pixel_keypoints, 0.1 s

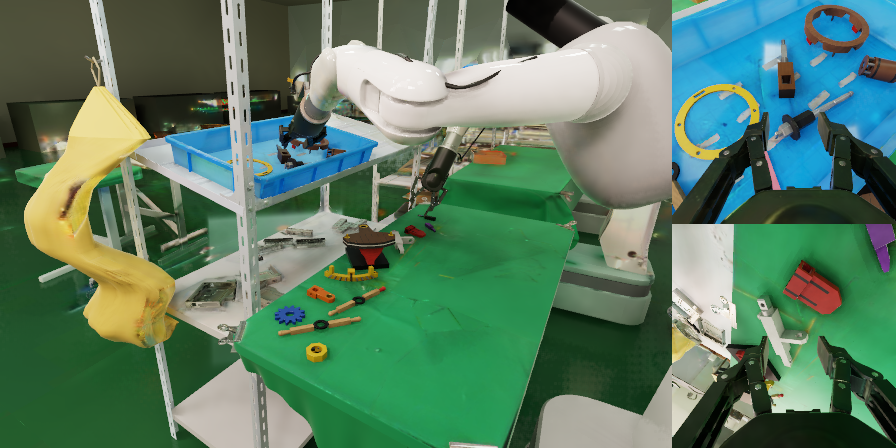R 290 -46 1412, -43 90 4, 90 43 -7, 53. L -112 -218 1098, -29 14 95, 95 -5 30, 52. Camera 551, 0 -94 -35

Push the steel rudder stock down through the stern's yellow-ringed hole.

R596433496573472492589484498 L467367535469388531445388530
